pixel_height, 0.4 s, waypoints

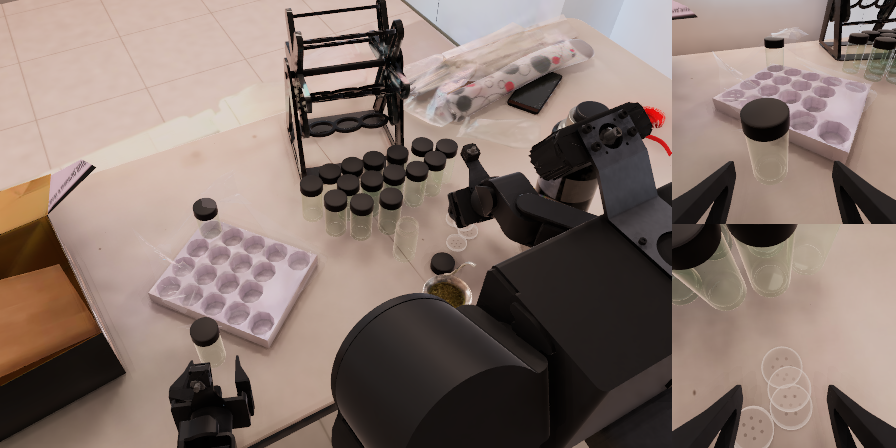R 249 840 760, -18 82 54, 94 -1 33, 58. L -187 809 411, -12 21 97, 99 0 12, 65. Camera 897, 0 76 65, 100 0 0

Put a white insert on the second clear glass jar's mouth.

R466209046500501501502 L207368066505498501501
